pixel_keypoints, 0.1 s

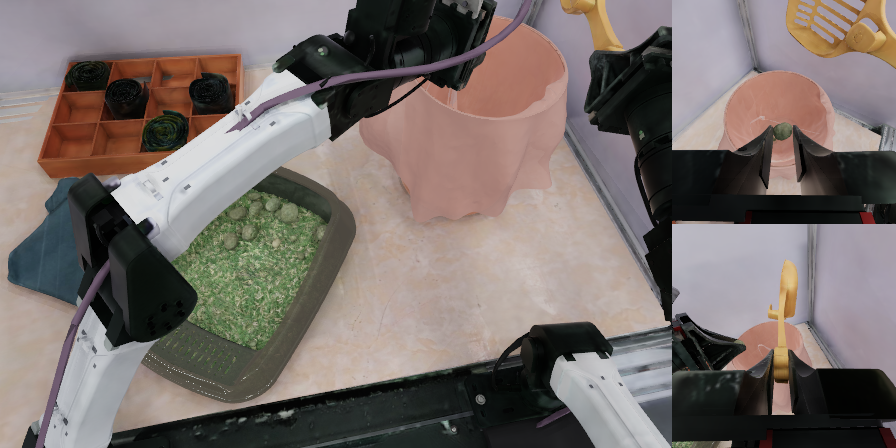R 282 -170 498, 3 -89 45, 98 10 14, 15. L 166 -219 603, 71 -46 54, 69 60 -40, 24. Camera 716, 0 -53 -85

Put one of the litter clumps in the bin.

R802398500764252502782256498 L577283532640249541627238525
